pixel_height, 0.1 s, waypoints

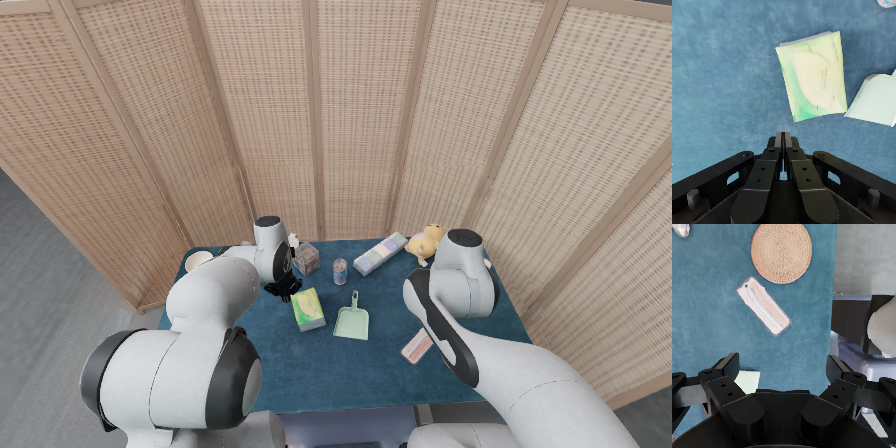R 272 799 397, 1 100 -4, 1 -4 -100, 85. L -167 897 511, 5 99 -14, 100 -4 8, 1. Camera 1101, 0 73 69, 100 0 0

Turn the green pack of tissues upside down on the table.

L291298160494483499499
